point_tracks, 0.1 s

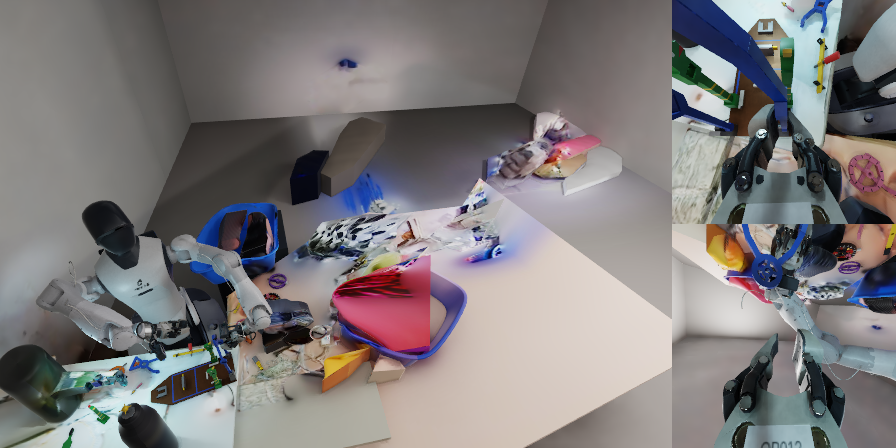R -645 450 1456, 72 11 68, -61 -36 71, 21. L -553 600 1650, -79 61 6, -39 -58 72, 10. Camera 1658, 0 -78 -62
0: (156.9, 330.8, 1.375)
1: (188.5, 330.6, 1.442)
2: (185.7, 325.2, 1.471)
10: (242.1, 331.8, 1.643)
11: (222.7, 343.7, 1.661)
12: (223.7, 348.9, 1.639)

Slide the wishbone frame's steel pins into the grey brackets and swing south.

0: (156.9, 330.7, 1.375)
1: (188.5, 330.7, 1.441)
2: (185.6, 325.1, 1.471)
10: (242.2, 332.6, 1.639)
11: (223.0, 345.4, 1.654)
12: (223.6, 348.9, 1.639)
